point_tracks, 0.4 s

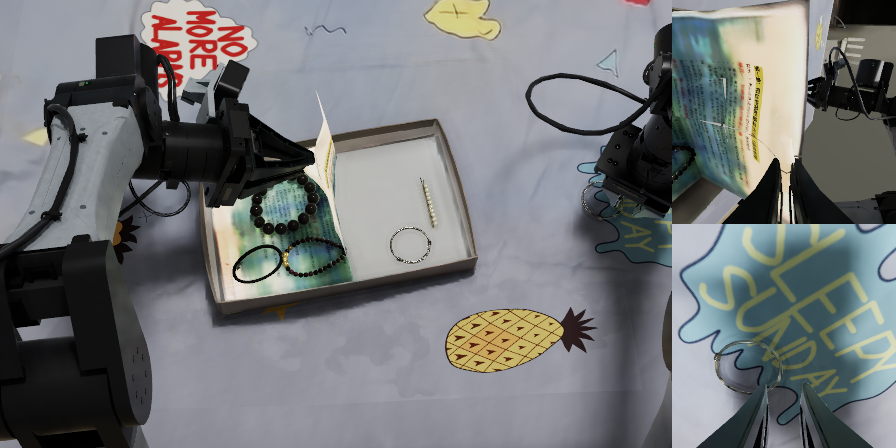R 329 -26 897, 4 40 92, 84 48 -24, 23. L -37 -65 812, 92 3 40, 36 -49 -79, 8. Camera 1122, -5 -41 -91
0: (665.5, 149.6, 0.787)
1: (611.1, 192.3, 0.902)
2: (646.7, 210.3, 0.892)
10: (181.6, 152.2, 0.764)
11: (303.7, 152.4, 0.801)
12: (294.6, 168.0, 0.823)

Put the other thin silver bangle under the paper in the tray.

0: (667.5, 150.4, 0.786)
1: (612.1, 190.2, 0.902)
2: (648.3, 209.2, 0.892)
10: (181.6, 152.3, 0.764)
11: (302.8, 154.0, 0.803)
12: (295.5, 166.5, 0.821)
